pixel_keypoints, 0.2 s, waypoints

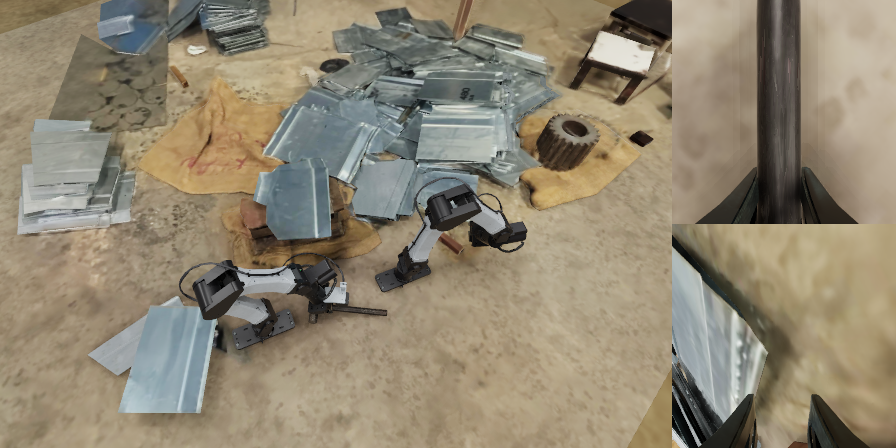R 508 13 1406, -7 -20 98, 3 98 20, 30. L -21 282 1267, 41 56 72, -7 80 -59, 21. Camera 1233, 0 -56 -83

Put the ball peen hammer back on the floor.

R650522501631489485630511498 L482601508502626508502617497
